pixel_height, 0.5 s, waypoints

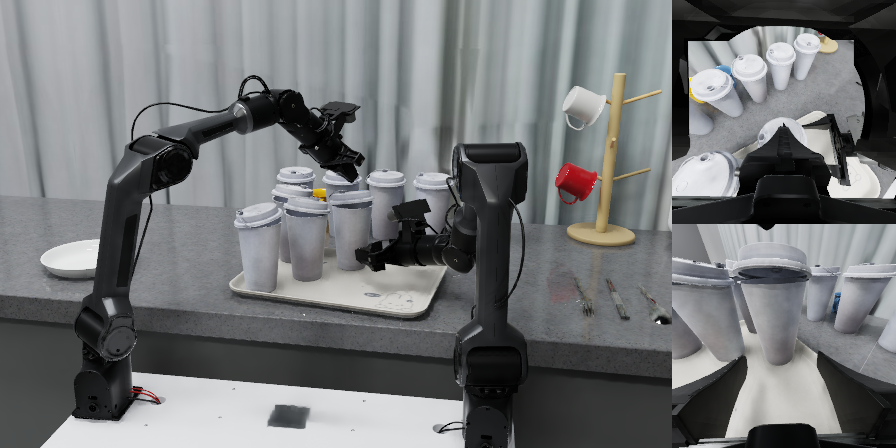R 85 457 1290, -64 25 73, 76 2 65, 89. L 29 312 1333, 55 68 48, 66 -1 -75, 0. Camera 513, 0 30 95, 100 0 0

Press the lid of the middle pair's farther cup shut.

R360246052504491500501 L350176195500500500500
